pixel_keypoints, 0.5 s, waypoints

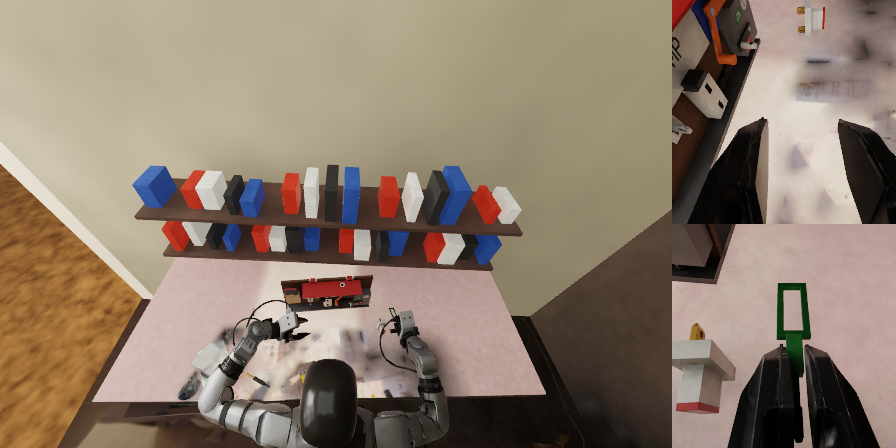R 236 377 983, -17 -18 97, 98 -12 15, 8. L -102 353 868, 82 13 55, 26 77 -58, 38. Camera 1021, 3 -70 -72

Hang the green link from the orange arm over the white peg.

R575670480555643478559641478 L444654506476669505475647500
